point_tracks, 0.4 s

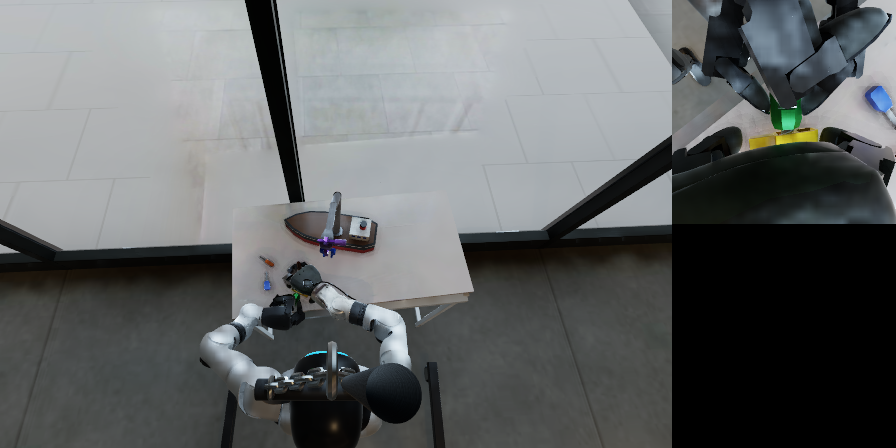R -113 216 1063, -28 59 76, -83 -54 11, 66, tips -31 44 134, -31 117 133, -57 44 58. L -129 237 1051, 37 -40 84, 86 48 -16, 24, tips 23 62 121, 23 89 125, 50 34 46. Camera 1100, 1 -42 -91
0: (308.3, 274.4, 0.972)
1: (311.2, 300.1, 1.058)
2: (288.9, 284.9, 1.068)
3: (-0.031, 0.044, 0.134)
4: (-0.031, 0.117, 0.133)
5: (-0.057, 0.044, 0.058)
10: (274.3, 325.1, 0.951)
11: (300.6, 303.8, 1.048)
12: (288.6, 296.5, 1.055)
13: (0.023, 0.062, 0.121)
14: (0.023, 0.089, 0.125)
15: (0.050, 0.034, 0.046)

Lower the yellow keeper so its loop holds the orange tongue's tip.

0: (308.2, 274.6, 0.972)
1: (310.8, 300.0, 1.058)
2: (289.2, 285.3, 1.067)
3: (-0.031, 0.045, 0.134)
10: (274.3, 325.1, 0.951)
11: (297.3, 301.8, 1.050)
12: (291.9, 298.5, 1.053)
